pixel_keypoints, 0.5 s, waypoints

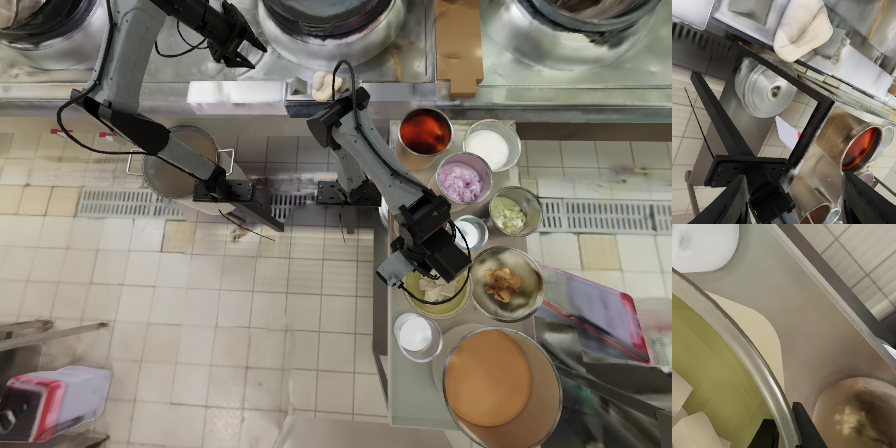R 191 99 675, 15 46 88, -65 -62 44, 7. L -192 -401 645, 55 4 84, 72 -52 -45, 46. Camera 870, -6 -19 -98

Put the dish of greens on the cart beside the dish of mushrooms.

R576532582574560573569553567 L373200500427235503413264498
